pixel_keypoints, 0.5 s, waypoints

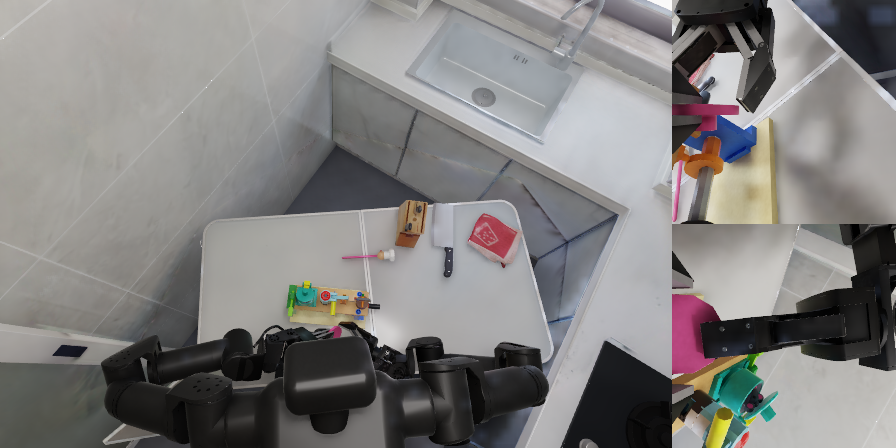R 4 344 1185, -88 -35 31, 31 -93 -17, 70. L -25 337 1163, 70 -3 72, -68 -33 65, 8. Camera 1373, 0 -35 -93

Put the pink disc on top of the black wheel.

R552700457512694471522650468 L459685493485661496489667503
